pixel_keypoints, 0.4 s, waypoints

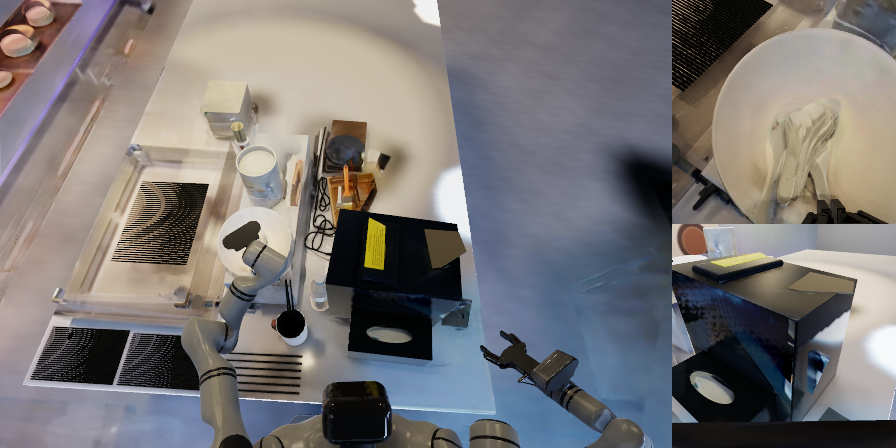R 431 322 967, -41 -28 87, 85 -46 25, 66. L -202 123 1066, -15 16 98, 86 -47 21, 7. Camera 1245, 0 -49 -87

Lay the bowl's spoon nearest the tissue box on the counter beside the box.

R671703520623703507635662518 L431562403440567413434569415
